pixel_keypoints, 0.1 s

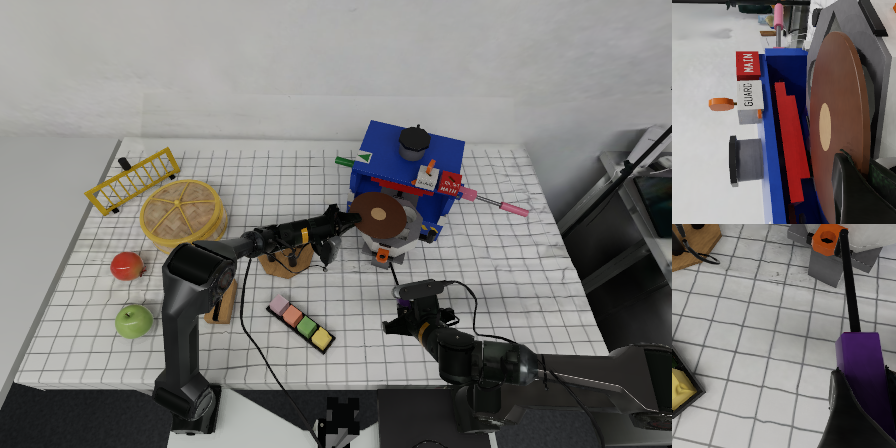R 151 181 777, -16 -10 98, 98 -17 15, 22. L 50 -11 911, 92 -22 34, -15 58 80, 4. Camera 910, 2 -55 -84

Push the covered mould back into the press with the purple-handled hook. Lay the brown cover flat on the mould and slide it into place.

R593658500566626502574623498 L475509500519495497521489504
